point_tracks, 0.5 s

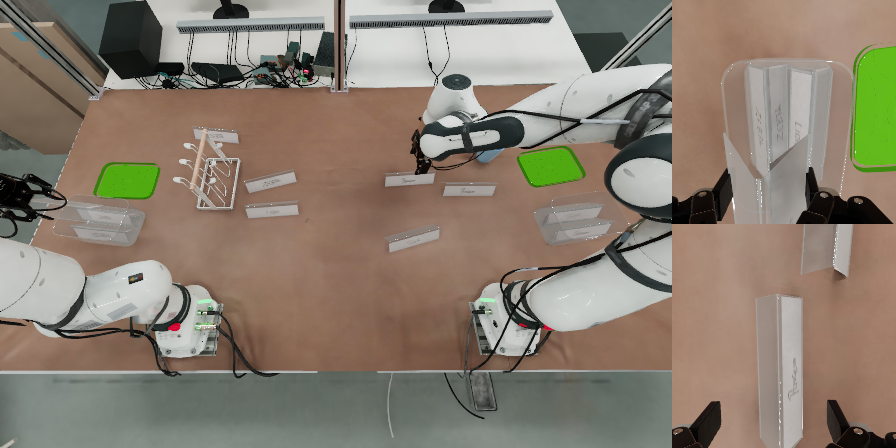R 294 -225 969, 0 36 93, 7 93 -36, 88. L -890 -48 822, 21 37 90, 12 -93 36, 61. Camera 936, -1 -35 -94
0: (425.0, 142.7, 0.857)
1: (412.3, 151.6, 0.988)
2: (417.5, 176.2, 0.950)
10: (2.4, 190.1, 0.714)
11: (60.7, 197.4, 0.836)
12: (47.8, 220.6, 0.807)

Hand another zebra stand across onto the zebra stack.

0: (425.0, 143.1, 0.857)
1: (412.4, 151.7, 0.989)
2: (417.5, 176.5, 0.950)
10: (22.7, 203.4, 0.781)
11: (71.2, 213.3, 0.897)
12: (65.5, 224.3, 0.883)
